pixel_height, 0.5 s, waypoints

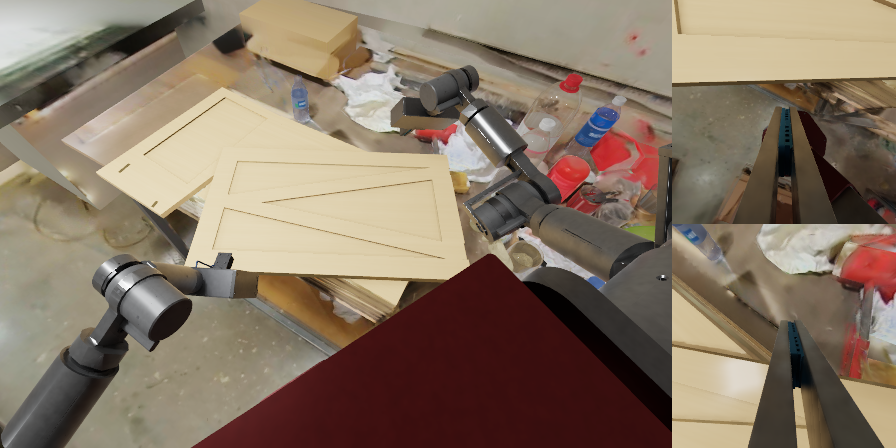R 198 613 714, -18 84 51, 98 15 10, 0. L -188 619 253, 20 92 34, 98 -16 -13, 0. Base. Head -31 57. Camera 803, 1 84 54, 100 -1 0

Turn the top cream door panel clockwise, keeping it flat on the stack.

R406137169499501499500 L252282165500500500499 B500500500
